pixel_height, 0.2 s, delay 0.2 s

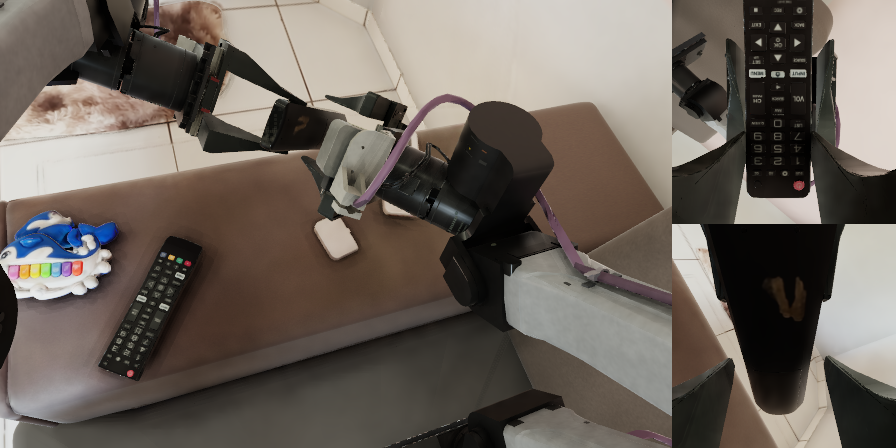R 45 406 318, -85 13 51, 28 -70 65, 67. L 3 369 296, 93 38 0, 28 -69 66, 46. Camera 578, 13 88 45, 99 -15 0

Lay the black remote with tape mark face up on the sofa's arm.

R345143174499500500501 L282123209500500500484
